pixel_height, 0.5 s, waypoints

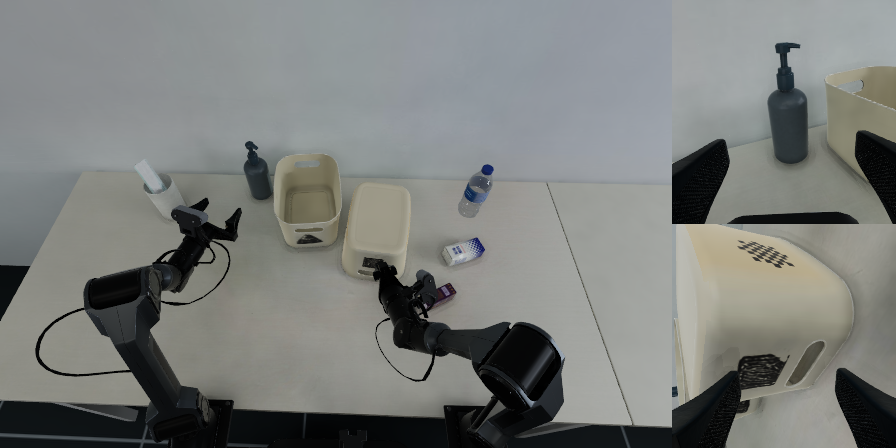R 116 854 406, -14 55 82, 29 82 -50, 71. L -308 792 580, 33 12 94, 94 1 -33, 91. Camera 952, -1 83 56, 100 1 0

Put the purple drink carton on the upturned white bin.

R394277116512454467521 L221208160500500500501
